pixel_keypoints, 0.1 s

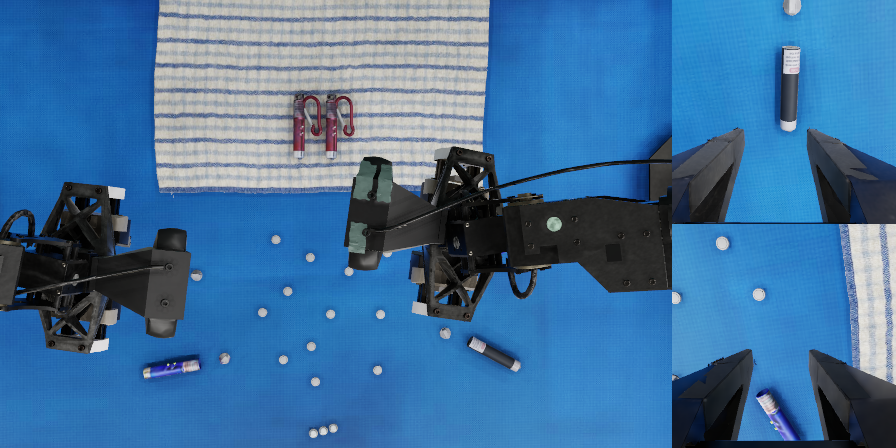R 85 12 763, -28 2 96, 15 -99 6, 29. L -217 41 777, 16 2 99, -11 99 -1, 33. Camera 860, 1 0 -100

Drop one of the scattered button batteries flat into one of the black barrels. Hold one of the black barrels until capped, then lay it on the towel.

R596534517561563520569498518 L257583528293604526298536525
